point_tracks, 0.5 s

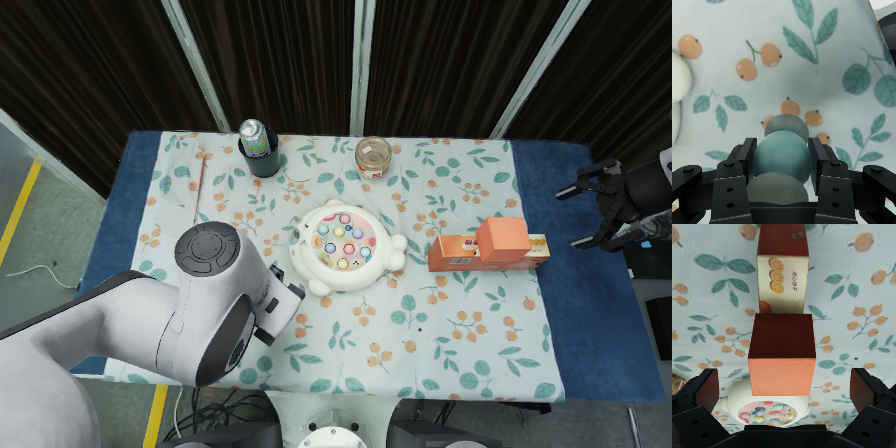R 405 -7 676, -53 37 77, 3 91 -41, 85. L -134 158 715, 1 41 91, -55 76 -33, 34. Camera 824, -1 -41 -91
0: (647.9, 189.9, 0.584)
1: (560.9, 193.4, 0.697)
2: (577.8, 248.1, 0.654)
10: (249.1, 294.1, 0.606)
11: (253.8, 322.3, 0.706)
12: (271.9, 297.6, 0.724)

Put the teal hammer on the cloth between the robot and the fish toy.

0: (647.9, 189.9, 0.584)
1: (560.9, 193.5, 0.697)
2: (577.7, 248.0, 0.654)
10: (290.2, 311.8, 0.595)
11: (294.9, 330.0, 0.702)
12: (301.2, 320.4, 0.708)
